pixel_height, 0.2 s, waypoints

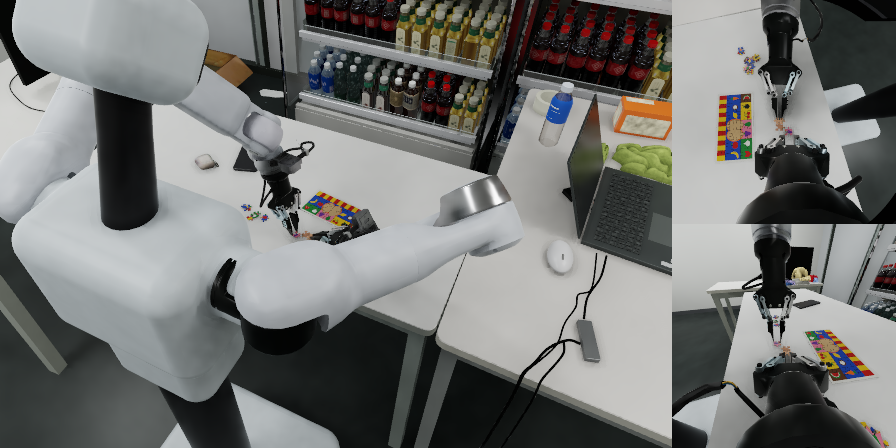R -60 969 909, -65 49 58, 66 0 75, 10. L -113 958 922, 17 97 -14, -62 0 -78, 17. Camera 978, 0 71 70, 100 0 0

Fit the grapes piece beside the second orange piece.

R314237009500500500499 L297231020497504497497
